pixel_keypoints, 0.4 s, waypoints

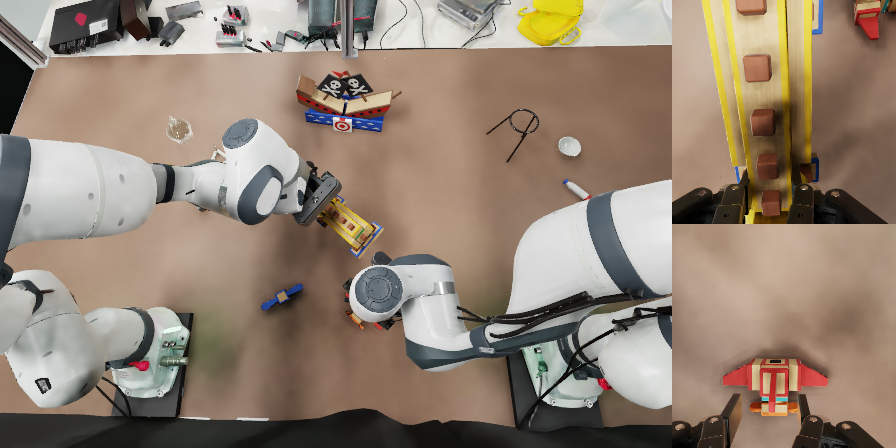R 76 207 820, 4 32 95, 71 66 -25, 49. L -25 -44 855, 39 32 86, -67 74 3, 32. Camera 946, -4 -32 -95

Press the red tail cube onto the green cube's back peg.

R532617500518608501541641498 L474454503485476516491472514
